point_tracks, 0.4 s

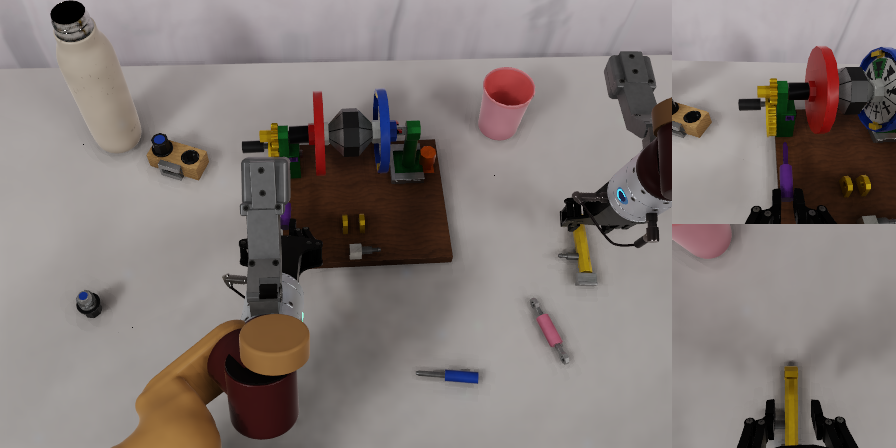R 298 0 849, 1 24 97, 100 5 -3, 31. L -59 4 830, 0 -46 89, 100 0 0, 11. Camera 774, 0 -51 -86
0: (627.9, 194.9, 0.733)
1: (567.3, 222.6, 0.850)
2: (611.4, 224.7, 0.849)
10: (276.7, 283.7, 0.724)
11: (298.0, 227.8, 0.830)
12: (271.2, 227.8, 0.830)

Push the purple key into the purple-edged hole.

0: (628.3, 195.0, 0.733)
1: (567.3, 222.6, 0.850)
2: (611.9, 224.7, 0.849)
10: (294.4, 273.7, 0.731)
11: (303.6, 216.8, 0.836)
12: (286.4, 217.5, 0.836)
